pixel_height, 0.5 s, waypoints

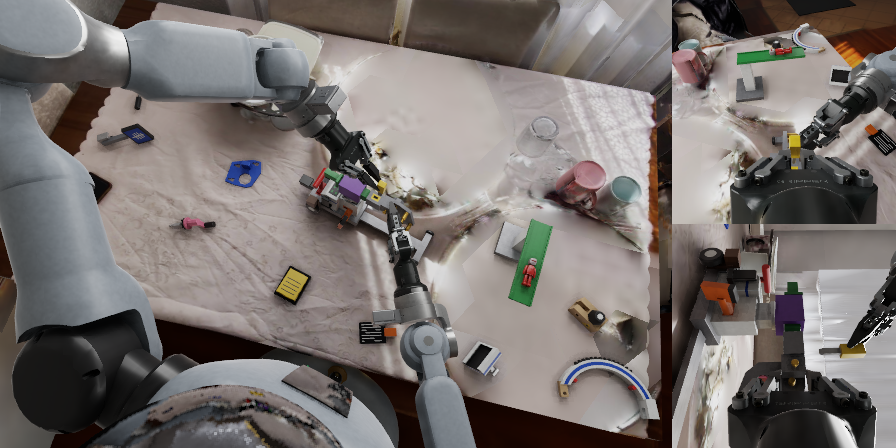R 117 871 354, -18 -2 98, 2 -100 -1, 29. L 85 790 375, 62 71 -35, -51 3 -86, 13. Camera 1011, 0 94 35, 100 0 0

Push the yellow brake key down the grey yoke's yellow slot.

R390209140500500500471 L375185211500500500487
